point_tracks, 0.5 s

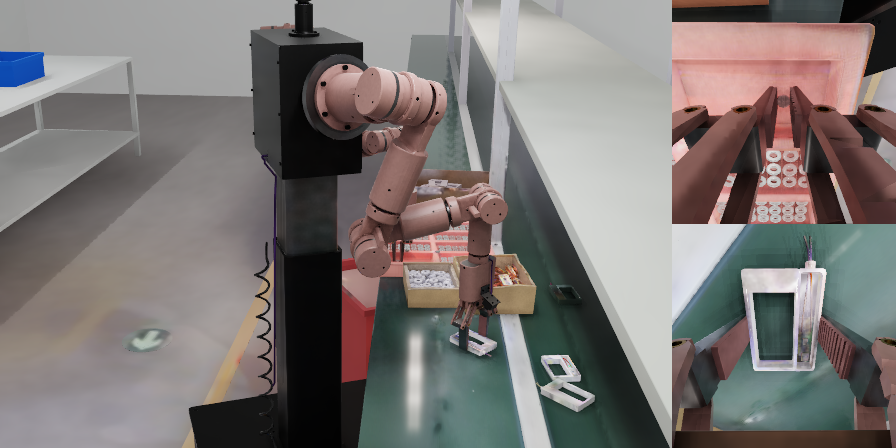R 299 254 1731, 0 94 34, -75 22 -62, 57. L 166 89 2130, 0 94 34, -100 -1 3, 11. Base. Camera 849, 0 -94 -34
0: (476.3, 290.2, 1.691)
1: (484.2, 334.9, 1.755)
2: (461.6, 346.1, 1.707)
10: (399.0, 214.9, 2.089)
11: (392.0, 257.1, 2.130)
12: (403.5, 257.2, 2.129)
base: (0.000, 0.000, 0.000)

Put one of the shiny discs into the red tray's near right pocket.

0: (475.8, 290.9, 1.692)
1: (482.1, 336.4, 1.752)
2: (463.0, 345.9, 1.712)
10: (399.0, 216.4, 2.090)
11: (392.2, 258.6, 2.131)
12: (403.3, 258.7, 2.130)
